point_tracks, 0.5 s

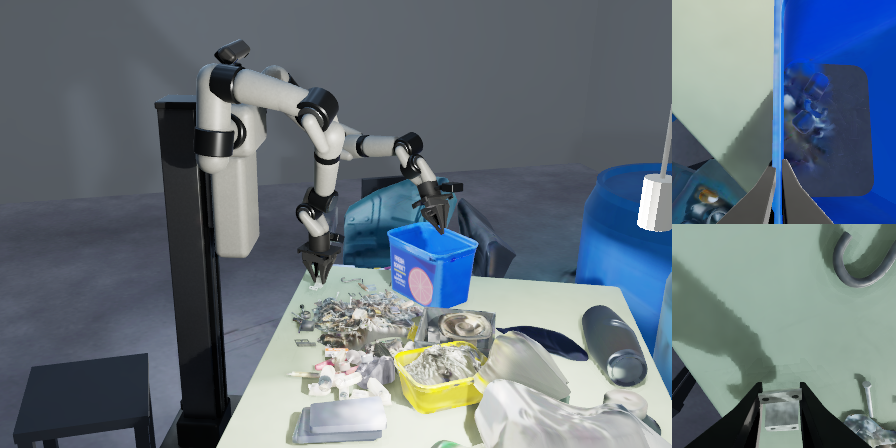R -44 148 1939, 0 94 34, 89 16 -44, 23. L 285 16 1935, 28 94 -20, -81 12 -57, 3. Camera 831, 0 -94 -34
0: (319.3, 237.4, 1.898)
1: (312.8, 277.5, 1.948)
2: (326.7, 280.5, 1.929)
10: (428.6, 188.6, 1.959)
11: (439.0, 230.6, 1.929)
12: (445.2, 229.5, 1.942)

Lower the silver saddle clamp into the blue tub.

0: (319.7, 227.5, 1.890)
1: (316.8, 268.6, 1.936)
2: (323.4, 270.0, 1.927)
10: (428.6, 188.5, 1.959)
11: (439.3, 230.5, 1.929)
12: (444.8, 229.6, 1.941)
